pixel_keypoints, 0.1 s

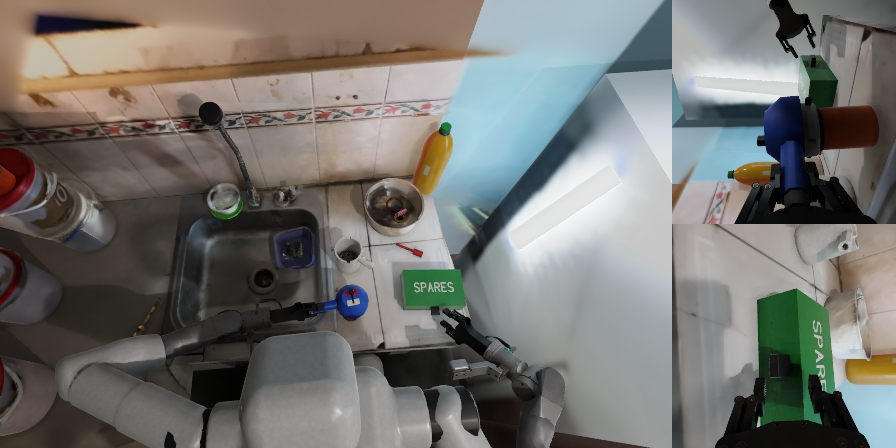R 317 272 996, -58 -42 70, -2 -85 -52, 41. L -42 234 961, 98 -16 9, 1 52 86, 24. Camera 1238, -2 -45 -89

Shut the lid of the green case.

R645681500608653502611627498 L443637499486627486487624506
